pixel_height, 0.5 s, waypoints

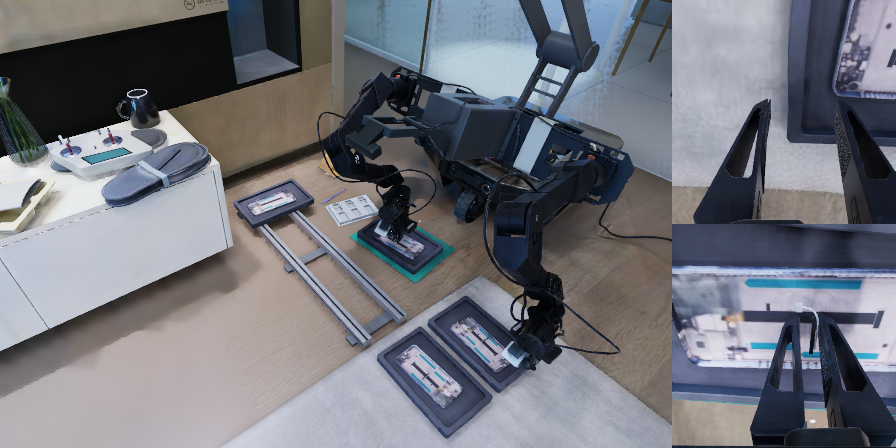R 202 974 1043, 1 100 -1, -74 1 67, 11. L 462 935 574, 0 100 0, -58 0 81, 33. Camera 1024, 0 66 75, 100 0 0

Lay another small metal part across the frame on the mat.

R396239040502500500489 L525358088500500500501
